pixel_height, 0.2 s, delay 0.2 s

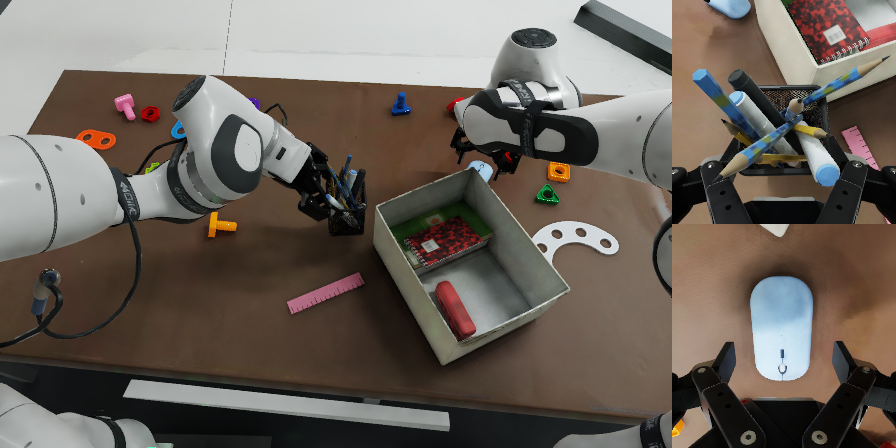R 304 805 616, 0 100 -1, -83 0 55, 83. L -12 712 480, 59 80 2, 4 0 -100, 76. Camera 847, -2 86 51, 100 2 0

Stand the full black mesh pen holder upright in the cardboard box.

R478169043500500500499 L335167247500500499460
